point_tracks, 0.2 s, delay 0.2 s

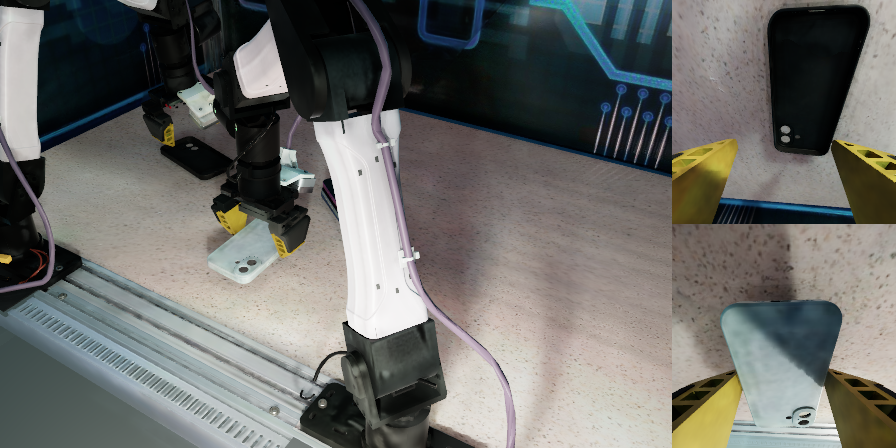R -108 23 892, -4 81 58, 84 34 -42, 74. L -264 -176 1144, 7 75 66, -71 50 -50, 92. Camera 556, 1 -82 -57
0: (258.6, 167.2, 0.823)
1: (235.6, 228.5, 0.912)
2: (287.5, 251.6, 0.873)
10: (177.2, 68.7, 1.065)
11: (166.8, 141.6, 1.116)
12: (217.1, 115.8, 1.172)

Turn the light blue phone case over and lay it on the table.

0: (260.3, 173.2, 0.823)
1: (249.8, 241.8, 0.899)
2: (279.5, 253.7, 0.876)
10: (175.7, 73.4, 1.065)
11: (161.0, 146.3, 1.109)
12: (213.9, 123.9, 1.168)
